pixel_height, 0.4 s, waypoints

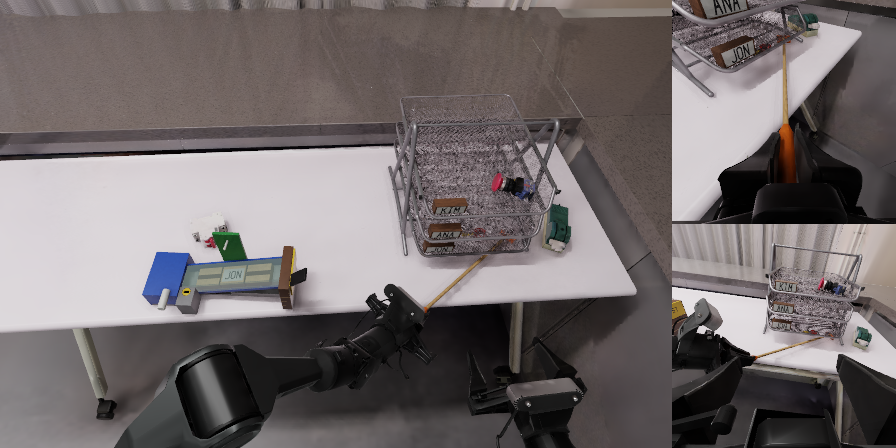R 272 614 190, -11 22 97, 98 -13 14, 100. L 173 737 301, 65 51 56, 65 0 -76, 16. Camera 773, 1 82 58, 100 -1 0

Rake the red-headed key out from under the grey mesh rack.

R505352159 L417312041500499499484
